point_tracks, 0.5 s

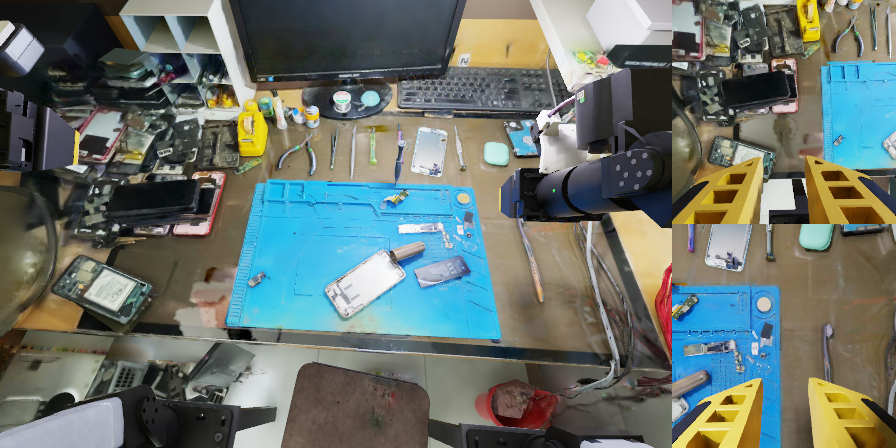R 284 -35 482, 4 2 100, 100 4 -4, 28. L -305 -80 343, 7 2 100, 100 5 -7, 25. Camera 546, -3 -48 -87
0: (580.3, 190.5, 0.362)
1: (506.7, 200.3, 0.483)
2: (539.1, 201.3, 0.480)
10: (-108.1, 106.1, 0.224)
11: (73.6, 150.4, 0.342)
12: (35.1, 149.2, 0.345)

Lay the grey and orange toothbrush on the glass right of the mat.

0: (585.6, 186.7, 0.352)
1: (510.1, 195.4, 0.473)
2: (543.6, 196.8, 0.470)
10: (-108.2, 106.2, 0.224)
11: (73.8, 150.5, 0.342)
12: (35.1, 149.2, 0.345)
